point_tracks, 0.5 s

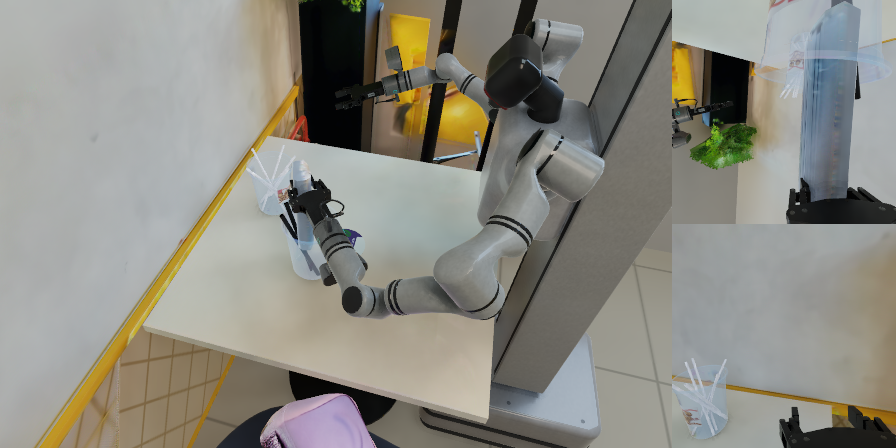R 13 -378 1445, -95 21 22, 0 -70 71, 64. L -71 -86 1029, -38 -69 61, -92 32 -21, 37. Camera 963, 0 -70 -71
0: (378.8, 88.8, 1.419)
1: (340.4, 107.0, 1.415)
2: (340.3, 92.6, 1.475)
10: (323.4, 222.8, 0.956)
11: (290.7, 188.4, 1.023)
12: (315.3, 180.4, 1.035)

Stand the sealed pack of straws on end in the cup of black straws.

10: (328.0, 230.5, 0.974)
11: (297.1, 196.2, 1.042)
12: (313.8, 190.1, 1.051)
